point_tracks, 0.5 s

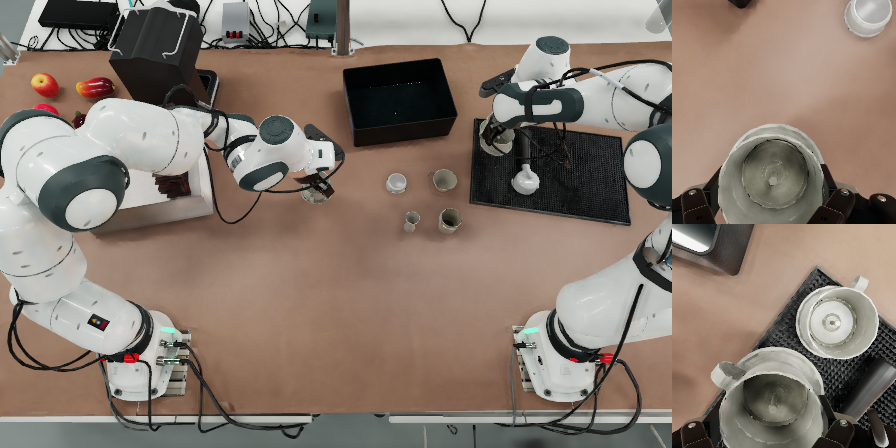R 470 -249 1271, 1 38 92, 88 -45 18, 76. L -53 -108 1229, 20 23 95, 72 62 -30, 76. Camera 1187, -1 -40 -92
0: (514.1, 111.8, 1.160)
1: (485.3, 144.6, 1.262)
2: (512.4, 130.7, 1.279)
10: (305.3, 170.2, 1.114)
11: (329.2, 195.6, 1.214)
12: (304.8, 175.1, 1.243)

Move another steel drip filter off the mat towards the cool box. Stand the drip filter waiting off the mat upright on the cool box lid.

0: (500.4, 109.3, 1.122)
1: (478.4, 141.4, 1.226)
2: (494.2, 132.4, 1.237)
10: (268.9, 152.7, 1.060)
11: (290.8, 174.6, 1.169)
12: (274.8, 163.7, 1.183)
